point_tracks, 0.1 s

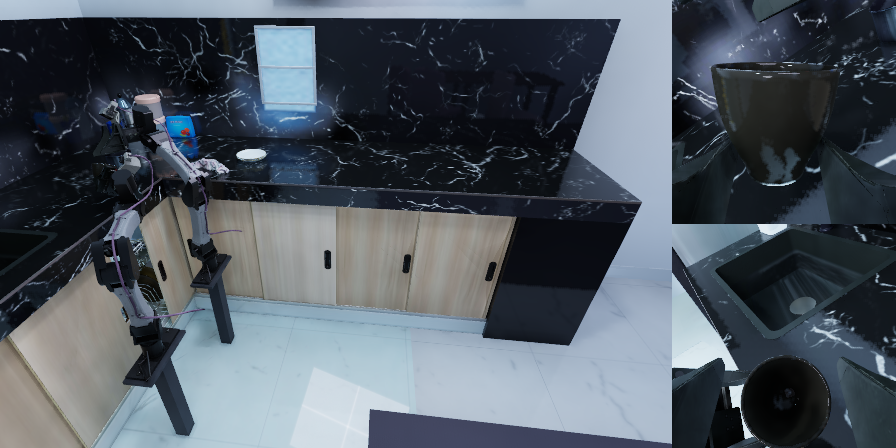R -850 -261 1276, -63 36 -68, -75 -8 65, 84. L -842 -160 1291, -73 -56 39, 46 2 89, 59. Camera 649, 0 -85 -52
0: (133.8, 144.5, 1.358)
1: (104.5, 150.7, 1.242)
2: (95.2, 152.3, 1.310)
10: (121.1, 197.5, 1.245)
11: (115.7, 181.4, 1.327)
12: (93.2, 178.6, 1.256)

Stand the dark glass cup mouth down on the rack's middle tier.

0: (136.4, 142.9, 1.347)
1: (104.9, 148.5, 1.234)
2: (97.1, 147.9, 1.304)
10: (128.7, 202.1, 1.259)
11: (121.2, 186.3, 1.333)
12: (110.3, 184.3, 1.300)
